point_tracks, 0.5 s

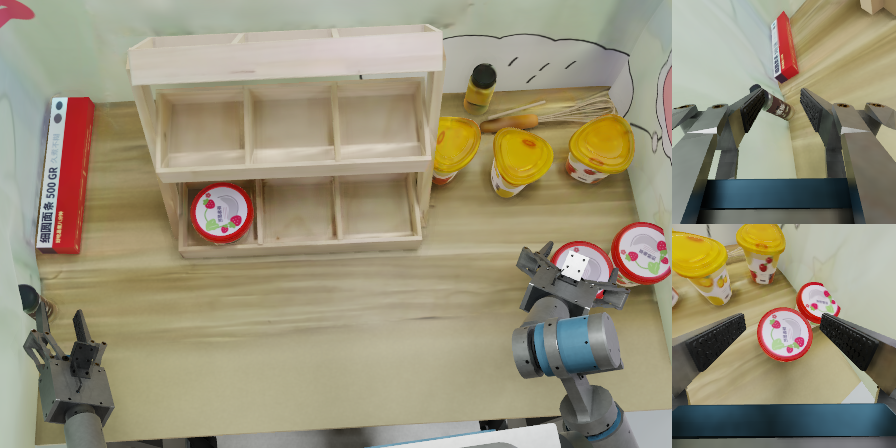R 373 54 1190, 44 -25 86, 87 38 -33, 93. L -422 140 1199, -39 -52 76, 77 26 58, 49. Camera 1277, 0 -32 -95
0: (567.3, 285.2, 1.087)
1: (546.6, 245.4, 1.209)
2: (618.4, 274.6, 1.172)
10: (70.5, 367.5, 1.108)
11: (81.7, 319.8, 1.219)
12: (37.2, 311.1, 1.178)

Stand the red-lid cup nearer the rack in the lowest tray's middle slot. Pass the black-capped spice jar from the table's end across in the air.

0: (569.9, 314.1, 1.102)
1: (544.1, 263.0, 1.216)
2: (617.0, 287.7, 1.187)
10: (72.9, 384.2, 1.125)
11: (86.3, 327.3, 1.229)
12: (38.8, 326.0, 1.192)
